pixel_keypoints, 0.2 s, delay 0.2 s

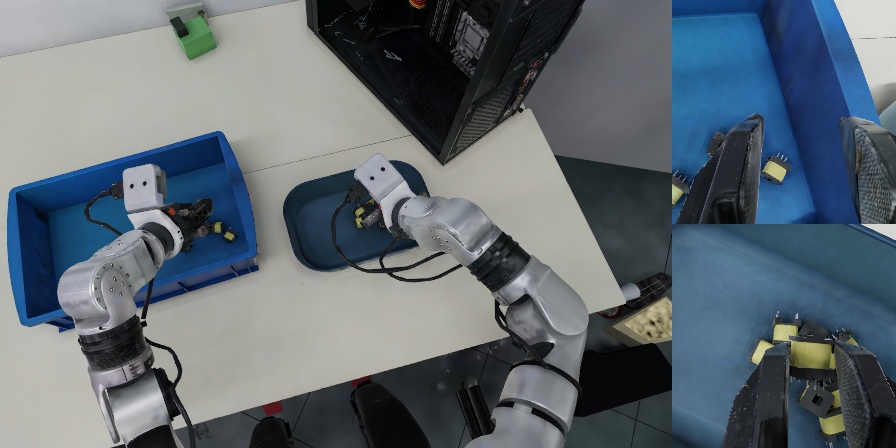R 61 -33 748, -36 -18 92, 75 -64 17, 15. L -206 -26 687, 23 -42 88, 94 -14 -31, 32. Camera 761, 0 -37 -93

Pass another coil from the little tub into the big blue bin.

R565508463504501442507481433 L335551510423505442402502482
